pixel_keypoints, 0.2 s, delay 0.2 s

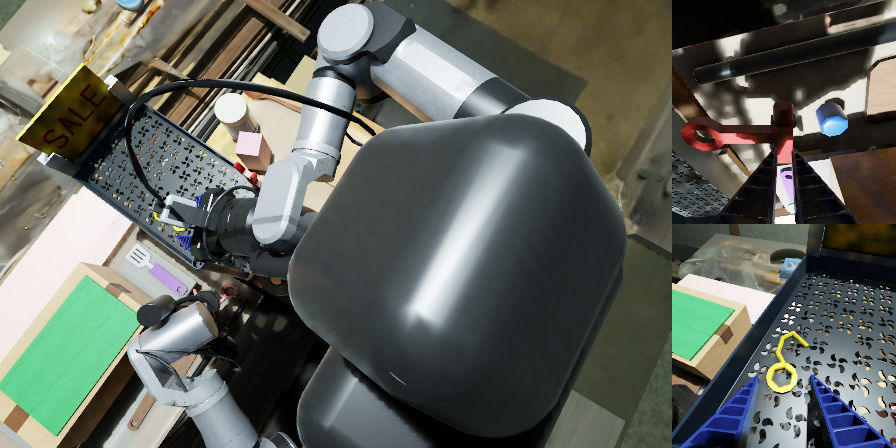R -272 -3 706, -82 -4 57, 18 -96 19, 53. L -309 189 890, -16 7 99, -70 70 -16, 15. Camera 950, 0 -18 -98

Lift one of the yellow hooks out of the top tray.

R395503510345531508356468510 L353637500362629501367620499
